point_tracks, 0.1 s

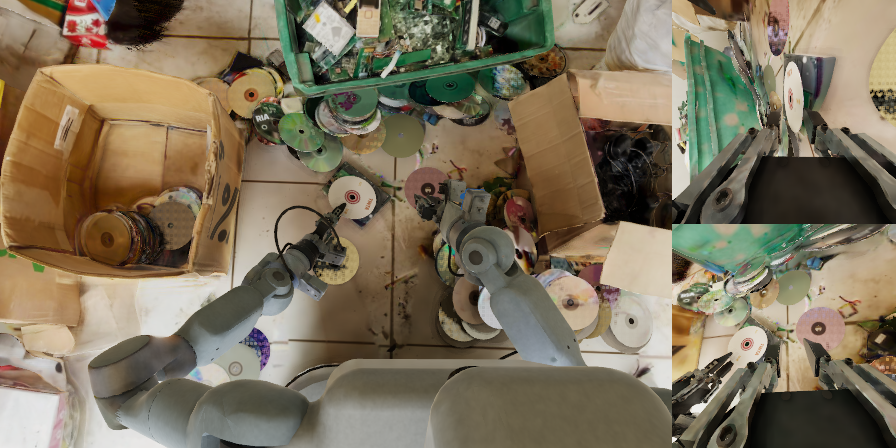R 199 -62 1243, -25 -38 89, 95 6 30, 31. L 13 -35 1305, 51 -60 62, -28 56 78, 27. Camera 1347, -1 -18 -98
0: (445.5, 216.2, 1.136)
1: (412.6, 196.2, 1.235)
2: (432.8, 197.8, 1.251)
10: (315.1, 240.6, 1.231)
11: (338.8, 215.2, 1.323)
12: (344.4, 203.9, 1.287)

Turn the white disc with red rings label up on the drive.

0: (445.5, 216.2, 1.136)
1: (412.9, 196.3, 1.236)
2: (432.6, 197.8, 1.250)
10: (315.2, 241.5, 1.252)
11: (338.3, 216.6, 1.346)
12: (344.2, 204.8, 1.306)
